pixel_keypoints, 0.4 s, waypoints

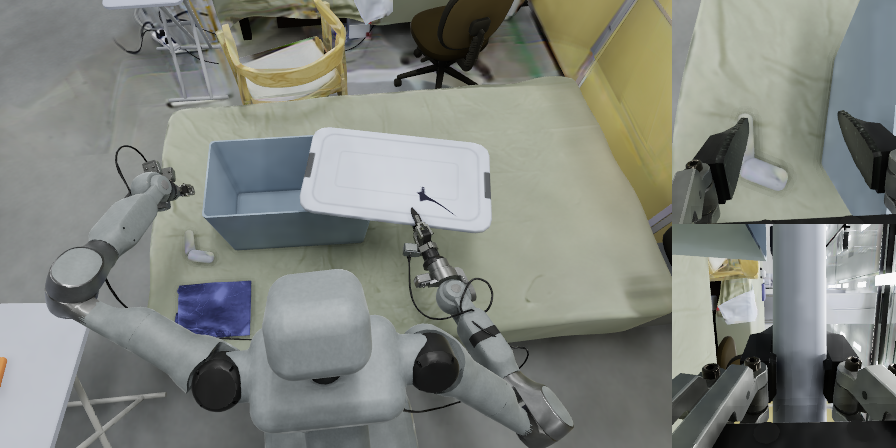R 242 -37 1305, -27 -84 46, -1 -48 -88, 22. L -520 -97 1401, -7 1 100, 96 -27 7, 58. Camera 1530, -2 -46 -89

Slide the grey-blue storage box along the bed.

R643534491629486484631481498 L348440477374446476354449483
